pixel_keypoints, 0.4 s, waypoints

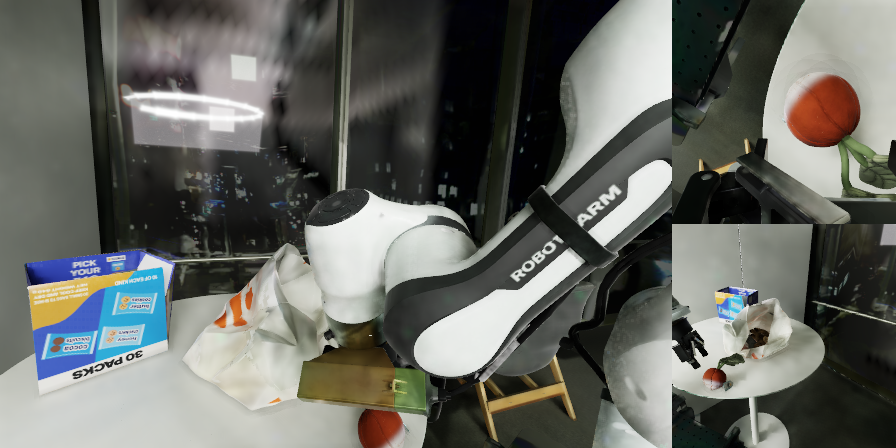R 67 271 503, 20 84 50, -95 4 30, 87. Camera 452, 5 -99 -15

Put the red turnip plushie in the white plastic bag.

R528692501575774502504761500
